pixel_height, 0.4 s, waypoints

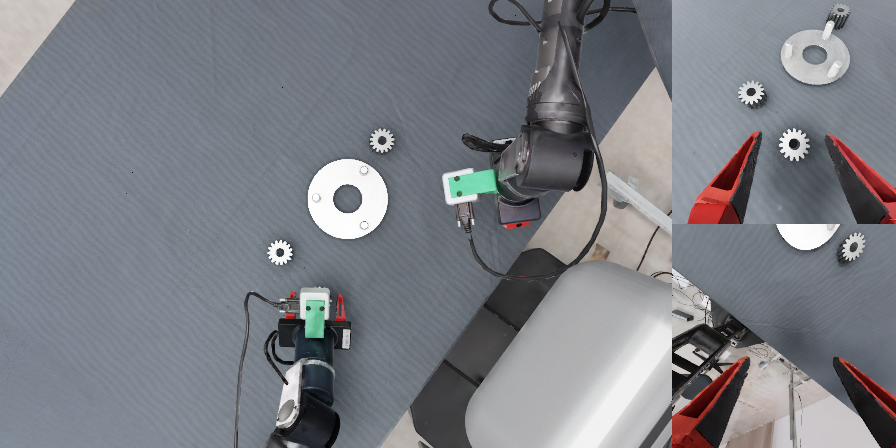R 236 832 93, 4 100 -2, -14 3 99, 88. L -28 972 -75, 2 77 64, 100 0 -3, 65. Camera 1037, 0 100 5, 100 0 0

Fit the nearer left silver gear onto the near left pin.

R451162149494493532476 L318300023498500499499
